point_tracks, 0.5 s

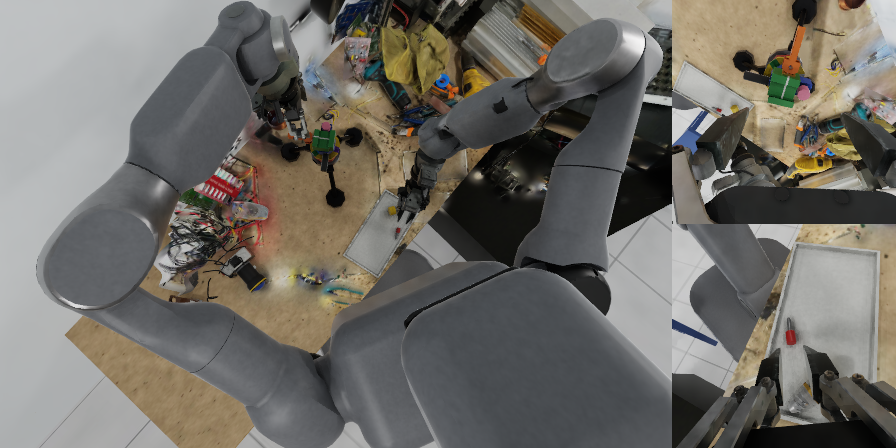R 203 -12 1054, -15 66 74, -97 -25 3, 24. L -67 -241 793, 19 8 98, -9 -99 10, 87. Camera 1094, 0 -12 -99
0: (415.7, 191.4, 0.966)
1: (410.0, 222.0, 1.054)
2: (395.9, 218.4, 1.055)
10: (289.7, 95.2, 0.676)
11: (304.6, 95.9, 0.798)
12: (308.5, 141.1, 0.788)

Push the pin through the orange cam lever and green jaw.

0: (414.4, 193.7, 0.973)
1: (408.7, 223.8, 1.061)
2: (395.0, 220.3, 1.062)
10: (289.7, 95.2, 0.676)
11: (304.6, 95.6, 0.798)
12: (308.5, 141.3, 0.788)
